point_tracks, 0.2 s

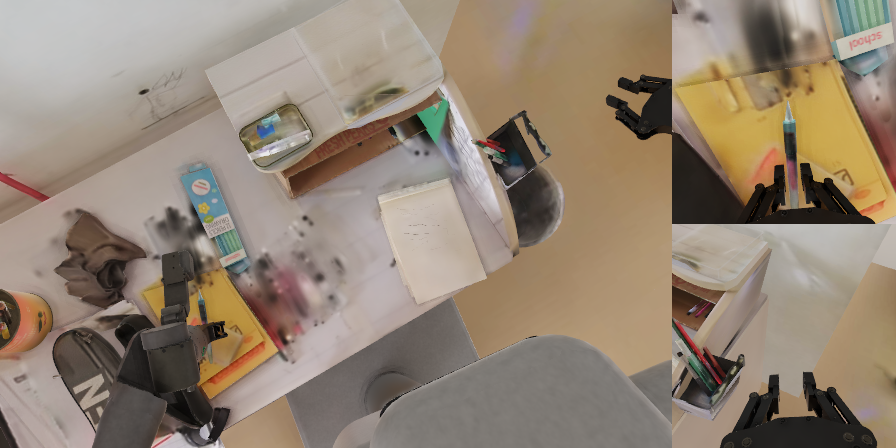R 410 -189 878, -70 -50 51, 58 -82 -1, 23. L -219 176 1018, -4 2 100, 98 -20 4, 16. Camera 1058, 0 -19 -98
0: (703.9, 127.9, 0.816)
1: (611.3, 105.3, 0.878)
2: (628.7, 80.9, 0.877)
10: (190.3, 341.3, 0.898)
11: (215.4, 327.0, 1.019)
12: (194.4, 331.3, 1.017)

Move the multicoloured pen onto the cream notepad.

0: (703.9, 127.8, 0.816)
1: (611.2, 105.4, 0.878)
2: (628.9, 80.6, 0.877)
10: (190.9, 342.0, 0.899)
11: (211.3, 328.5, 1.019)
12: (199.5, 330.9, 1.018)
